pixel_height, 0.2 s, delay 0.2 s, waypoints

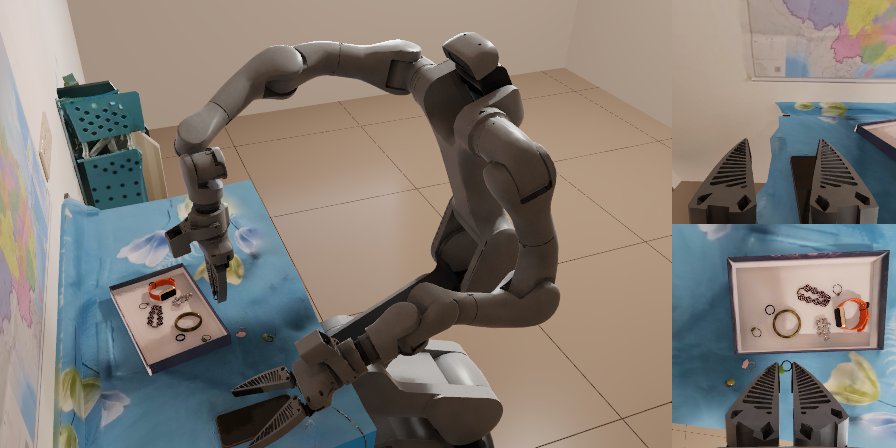R -272 995 1168, 1 100 0, -49 0 87, 22. L -164 964 785, -87 38 -31, -33 0 94, 119. Base. Camera 1060, 0 56 83, 100 0 0

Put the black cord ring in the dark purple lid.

R210296069497495506495 L245418095501500499500 B500500501
